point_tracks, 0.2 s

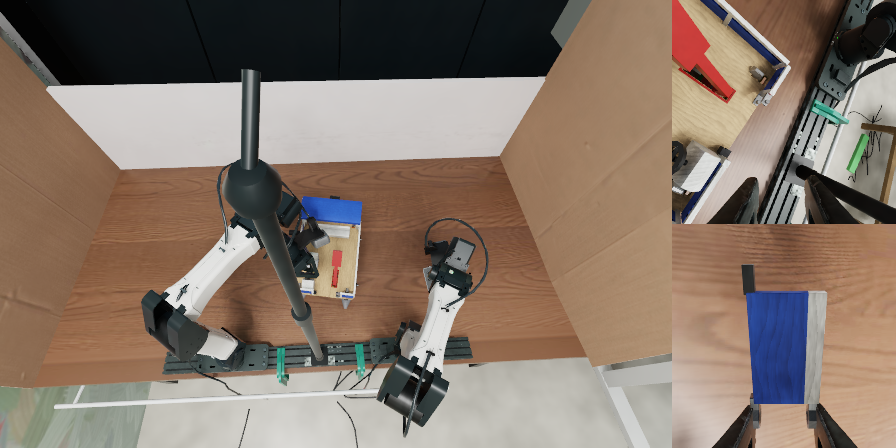R 311 150 917, 26 12 96, 94 -24 -23, 29. L -60 122 812, 57 58 58, 41 41 -81, 26. Camera 1010, 0 -52 -86
0: (445.8, 277.3, 0.802)
1: (434.2, 277.2, 0.922)
2: (451.5, 273.9, 0.911)
10: (281.8, 246.1, 0.742)
11: (316.0, 276.1, 0.794)
12: (309.8, 266.6, 0.831)

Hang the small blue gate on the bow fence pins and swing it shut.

0: (437.3, 277.3, 0.800)
1: (432.2, 274.3, 0.917)
2: (438.7, 271.5, 0.913)
10: (285.9, 255.6, 0.702)
11: (319.6, 285.7, 0.761)
12: (310.7, 276.7, 0.795)
